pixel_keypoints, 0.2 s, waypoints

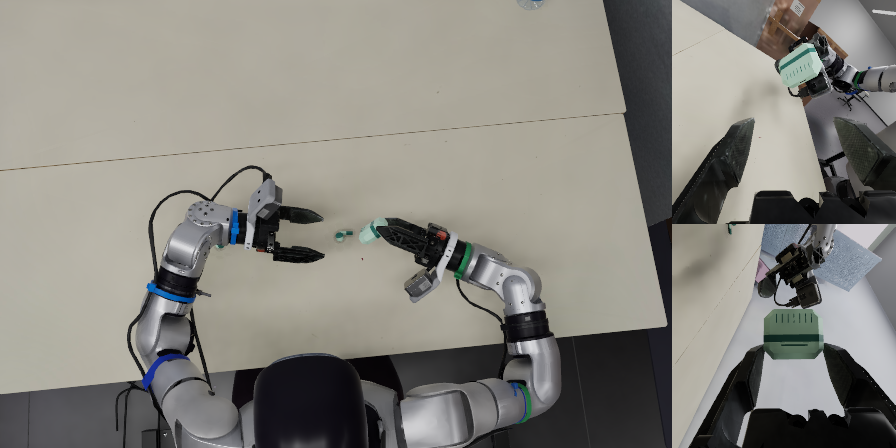R 74 3 942, -92 -38 2, -10 19 -98, 52. L -30 20 964, 98 11 16, 3 72 -70, 72. Camera 1089, 0 -21 -98

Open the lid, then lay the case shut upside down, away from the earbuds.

R625552502557493494557495517 L406501502482551519479480514
